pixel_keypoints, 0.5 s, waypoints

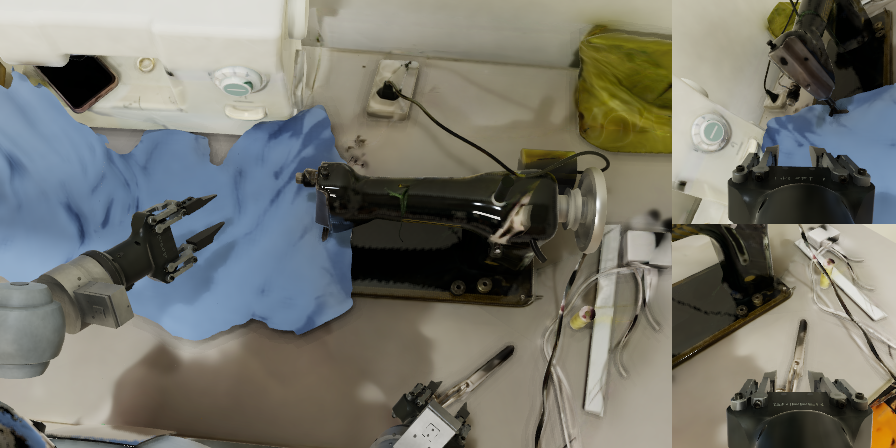R 149 221 1123, 38 -18 91, 75 63 -19, 38. L -156 -15 1115, 62 -42 66, 20 90 39, 38. Camera 1190, 0 -32 -95

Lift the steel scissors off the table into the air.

R578794527597737525622785522 L295531498376541498376477506
